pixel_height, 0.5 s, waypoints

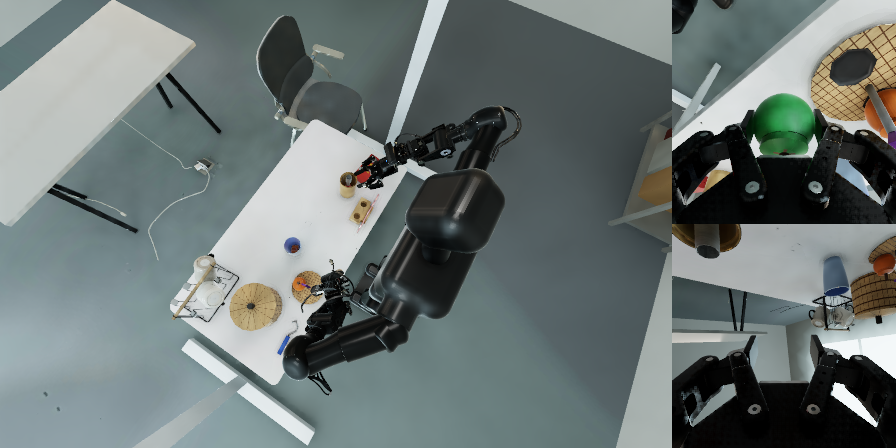R 91 1016 506, -84 51 -19, 17 -10 -98, 57. L -21 1222 119, -9 91 41, -95 4 -30, 62. Camera 1297, 0 95 30, 100 0 0

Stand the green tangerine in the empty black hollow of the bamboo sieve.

R358180280500500500501 L320291076499480504493
